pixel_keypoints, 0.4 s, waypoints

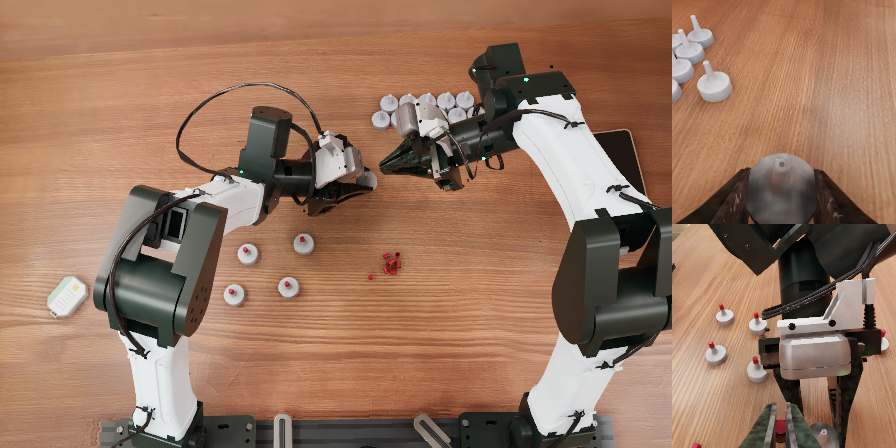R 74 -80 798, -88 25 40, -9 -92 38, 7. L 43 -69 916, 90 0 44, 15 94 -30, 31. Camera 911, -3 -32 -95

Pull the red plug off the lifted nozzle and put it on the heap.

R654440521571477530571458526 L489402535556409544547379541
